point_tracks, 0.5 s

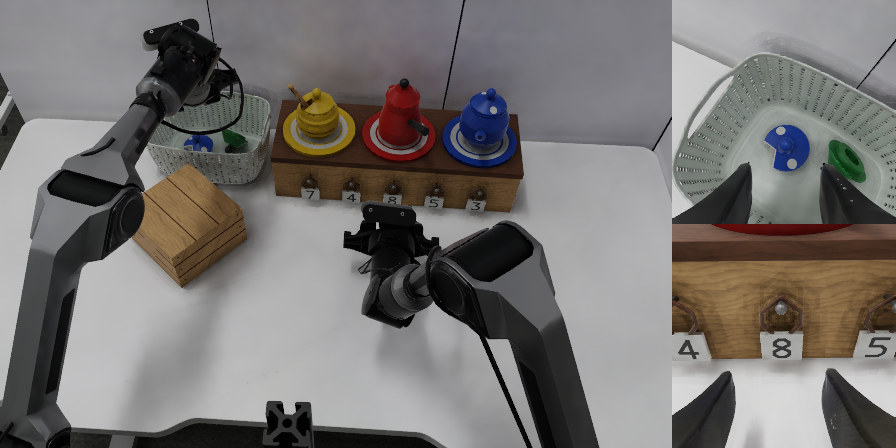R 89 -9 1069, 8 -53 84, 100 7 -5, 46. L -236 -203 1074, -21 8 97, 93 -29 23, 34. Camera 891, 0 -61 -79
0: (390.2, 261.1, 0.967)
1: (370.7, 216.8, 1.070)
2: (411.5, 219.5, 1.067)
10: (190.7, 77.1, 0.957)
11: (206.7, 95.1, 1.080)
12: (174.4, 103.3, 1.068)

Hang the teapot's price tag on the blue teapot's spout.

0: (390.1, 250.0, 0.991)
1: (371.7, 207.5, 1.094)
2: (411.8, 210.5, 1.090)
10: (190.5, 76.8, 0.956)
11: (206.7, 94.8, 1.079)
12: (174.2, 103.0, 1.067)
